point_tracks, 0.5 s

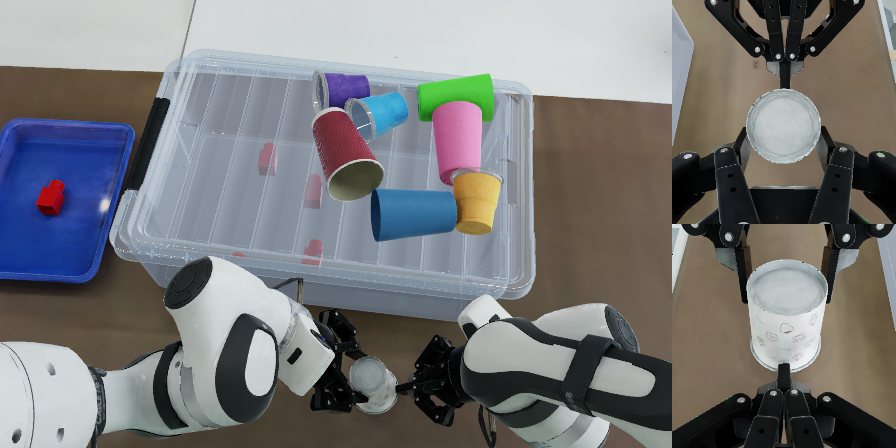R 102 243 981, -63 35 69, 7 -86 51, 0. L 36 221 958, 57 46 68, -8 86 -51, 57. Camera 1033, 0 -51 -86
0: (468.4, 373.2, 0.899)
1: (405.4, 396.4, 0.976)
2: (405.7, 382.7, 0.987)
10: (310.9, 350.6, 0.877)
11: (359.0, 405.3, 0.938)
12: (362.6, 352.6, 0.978)

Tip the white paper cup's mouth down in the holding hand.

0: (481.4, 370.8, 0.887)
1: (415.4, 408.1, 0.953)
2: (416.1, 366.9, 0.984)
10: (311.1, 352.3, 0.878)
11: (359.8, 393.4, 0.950)
12: (361.6, 367.5, 0.970)
